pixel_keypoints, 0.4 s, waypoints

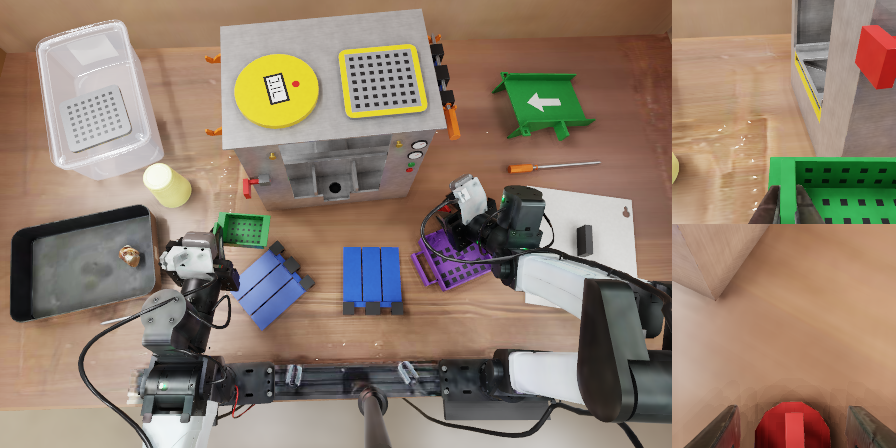R 226 -30 796, -40 -39 83, 84 -52 16, 42. L -202 18 660, 8 -84 53, 100 7 -3, 5. Camera 783, -1 -30 -96

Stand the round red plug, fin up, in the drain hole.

R649504489596490499622465500 L363615500388516500376515500
